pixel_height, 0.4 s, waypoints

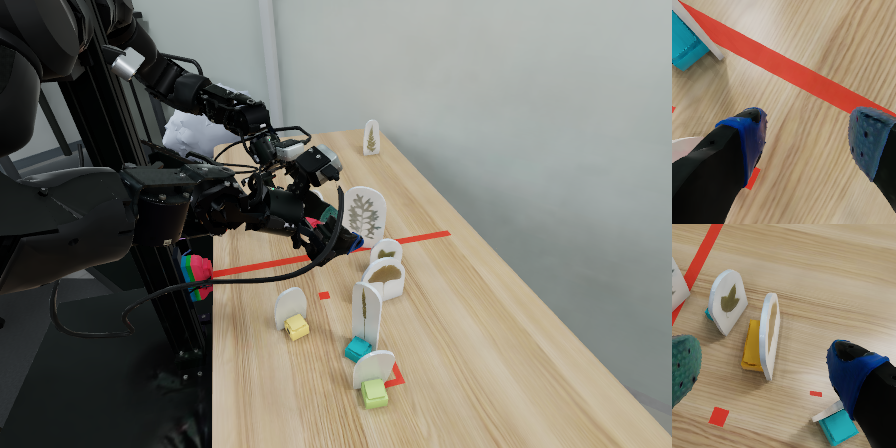R 15 323 425, 75 52 40, 47 -1 -88, 61. L -86 416 632, 45 75 -48, -72 0 -69, 40. Camera 526, 0 59 80, 100 0 0

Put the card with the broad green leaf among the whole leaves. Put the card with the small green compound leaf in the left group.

R346228203500500500499 L307176122502497501499
